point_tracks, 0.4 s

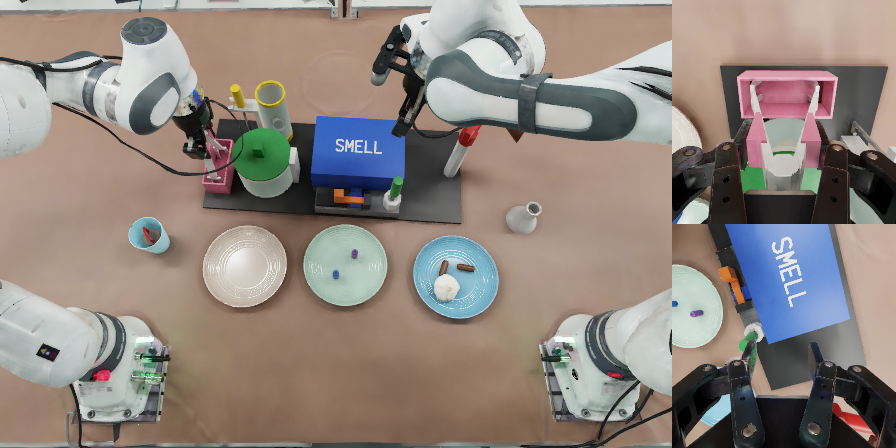R 137 -208 887, -16 33 93, 38 -85 37, 50. L -295 -184 1010, 1 35 94, 7 -94 34, 49. Camera 1034, -1 -34 -94
0: (423.8, 84.6, 0.775)
1: (397.8, 135.1, 0.874)
2: (408.9, 108.7, 0.900)
10: (192.0, 114.4, 0.897)
11: (211.1, 131.7, 1.022)
12: (206.1, 157.8, 0.998)

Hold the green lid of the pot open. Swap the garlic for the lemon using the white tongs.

0: (421.1, 83.2, 0.777)
1: (395.3, 133.9, 0.876)
2: (406.4, 107.4, 0.902)
10: (191.9, 114.7, 0.897)
11: (211.9, 127.1, 1.026)
12: (204.9, 163.2, 0.993)
